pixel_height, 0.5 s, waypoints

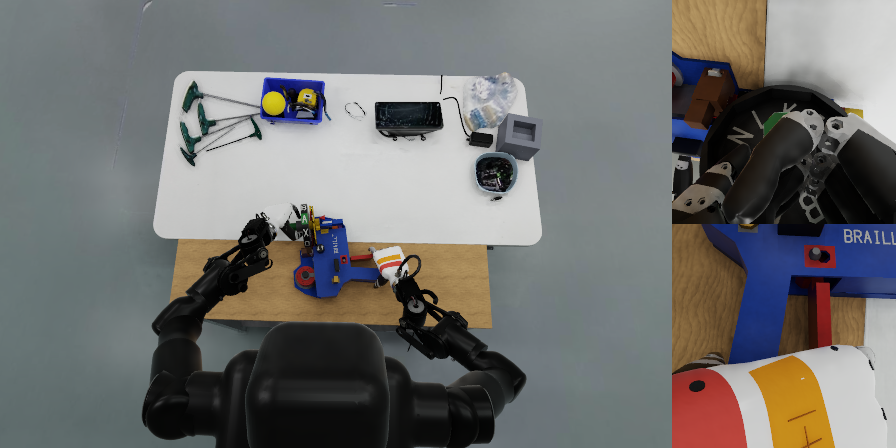R 115 1281 261, -51 86 1, -11 -8 99, 92, tips -41 99 188, -34 206 194, -46 125 145, -65 132 133, -87 137 128. L -100 1234 376, 65 76 -4, -10 14 99, 47, tips 35 98 196, 38 178 208, 41 119 149, 61 124 139, 84 127 136. Camera 1306, 0 96 29, 100 0 0

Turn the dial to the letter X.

R373267025499500500504t500501500i500499500l500500500 L299226072528500503506i500500500m500500500
